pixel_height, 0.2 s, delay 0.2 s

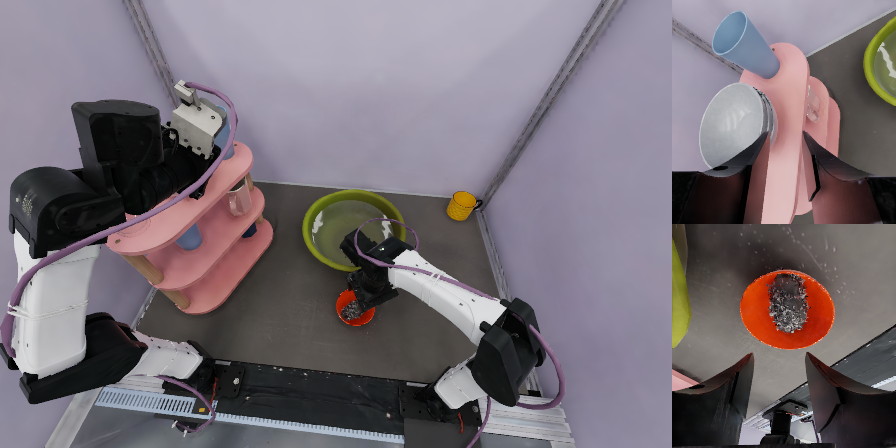R 75 702 298, 4 99 16, 41 13 -90, 51. L -247 335 398, 10 35 93, 84 46 -27, 29. Camera 827, 2 79 62, 100 -2 0

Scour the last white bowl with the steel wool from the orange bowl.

done
